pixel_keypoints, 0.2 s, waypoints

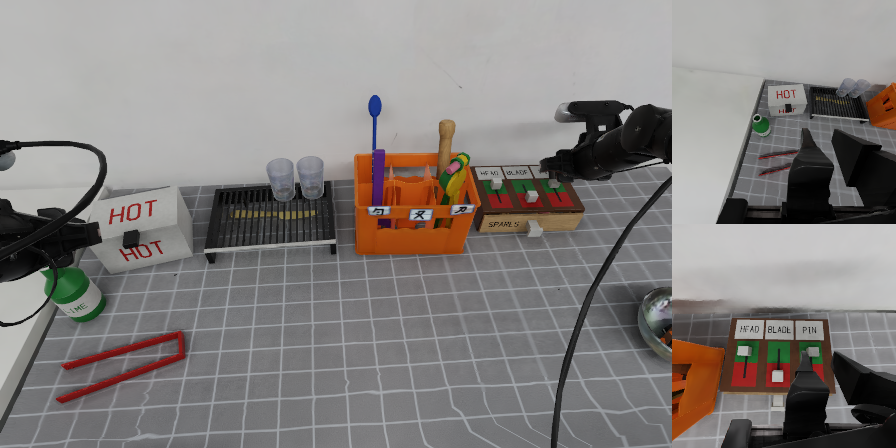R 405 -92 712, 3 10 99, 100 -3 -2, 34. L -290 9 422, -7 -11 99, 99 -11 6, 30. Camera 589, -3 -66 -75

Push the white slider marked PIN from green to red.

R772397502712426501746425501 L136544500251509501199518500
